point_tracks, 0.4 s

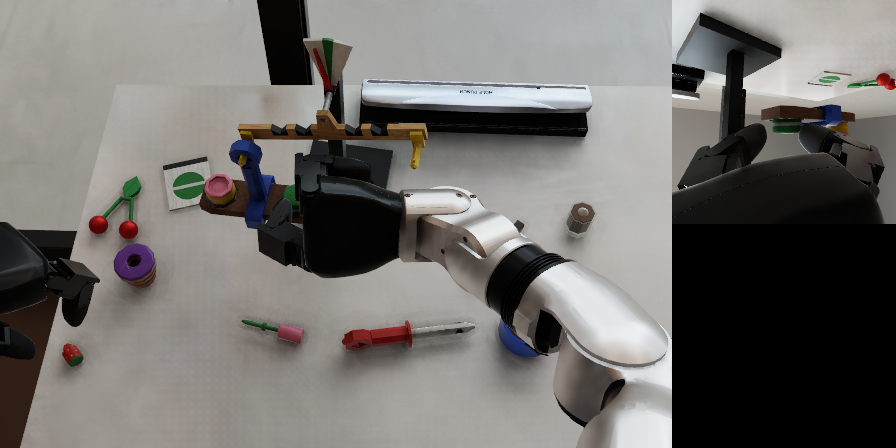R -31 -26 713, -41 -40 82, -87 45 -21, 28, tips -13 60 126, -14 96 123, -48 37 56. L -263 98 710, 24 70 67, 79 -54 28, 34, tips 24 64 122, 26 106 128, 51 42 48. Camera 708, -4 -50 -87
0: (358.4, 251.3, 0.614)
1: (325.1, 184.5, 0.718)
2: (279.4, 207.7, 0.708)
3: (-0.013, 0.060, 0.126)
4: (-0.014, 0.096, 0.123)
5: (-0.048, 0.037, 0.056)
10: (-21.2, 241.4, 0.630)
11: (76.3, 314.2, 0.718)
12: (24.0, 347.7, 0.703)
13: (0.024, 0.064, 0.122)
14: (0.026, 0.106, 0.128)
15: (0.051, 0.042, 0.048)

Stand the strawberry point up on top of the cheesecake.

0: (364.4, 257.6, 0.604)
1: (333.0, 187.1, 0.709)
2: (279.4, 214.4, 0.697)
3: (-0.013, 0.059, 0.126)
10: (-20.7, 241.3, 0.630)
11: (79.8, 312.1, 0.719)
12: (21.1, 349.8, 0.702)
13: (0.023, 0.065, 0.122)
14: (0.026, 0.105, 0.128)
15: (0.051, 0.043, 0.048)
